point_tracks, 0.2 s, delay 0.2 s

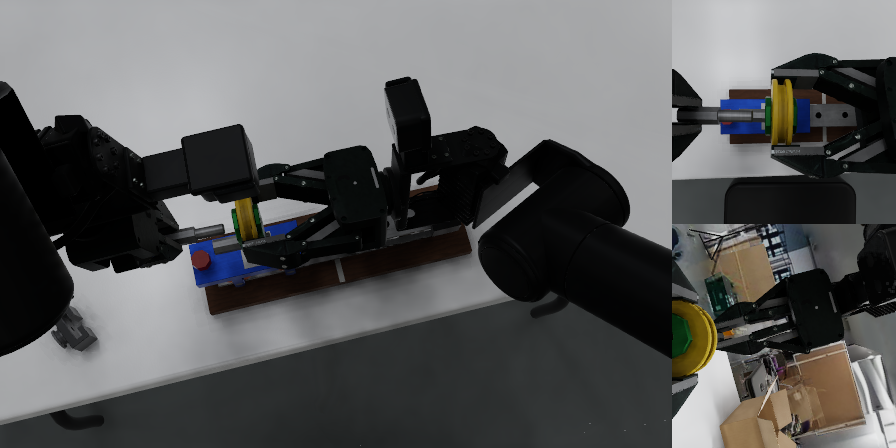R -78 -2 684, -98 21 -7, -21 -83 52, 56. L -156 13 668, 18 23 96, 21 94 -27, 14. Camera 825, 0 -28 -96
0: (378.9, 194.8, 0.692)
1: (257.1, 257.2, 0.664)
2: (244.3, 188.2, 0.704)
10: (95.2, 202.9, 0.553)
11: (163.1, 256.4, 0.663)
12: (157.6, 220.1, 0.673)

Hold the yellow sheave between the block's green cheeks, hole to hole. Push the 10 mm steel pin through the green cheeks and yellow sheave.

0: (378.6, 195.4, 0.693)
1: (253.7, 239.6, 0.676)
2: (247.7, 208.3, 0.694)
10: (95.3, 203.1, 0.553)
11: (162.1, 248.9, 0.665)
12: (158.8, 227.6, 0.671)
